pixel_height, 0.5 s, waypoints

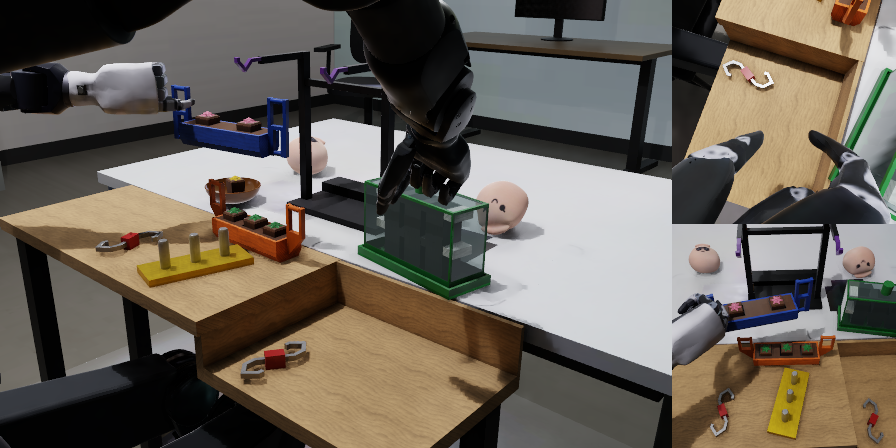R 60 267 804, -45 87 21, 42 0 91, 35, tips -4 92 169, -5 145 185, -15 93 120, -33 96 122, -55 97 119. L -256 200 1130, 50 18 84, 86 2 -52, 33, tips -1 108 159, 0 164 168, 8 104 106, 27 105 107, 46 109 110. Camera 418, 0 34 94, 100 1 0

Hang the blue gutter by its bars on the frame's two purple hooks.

R387202151500500500497t500500500i500501500 L217066275500524497467i500500500
